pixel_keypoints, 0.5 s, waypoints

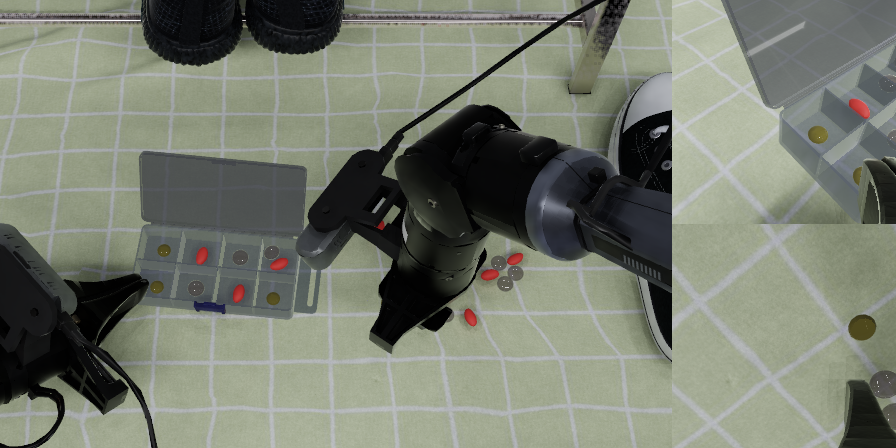R 71 59 732, 0 43 90, 57 -74 35, 26. L -164 54 724, 63 -36 69, 70 65 -29, 0. Camera 714, 2 -42 -91

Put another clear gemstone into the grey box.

R601527521569655517601584519 L165705508302614509286589509
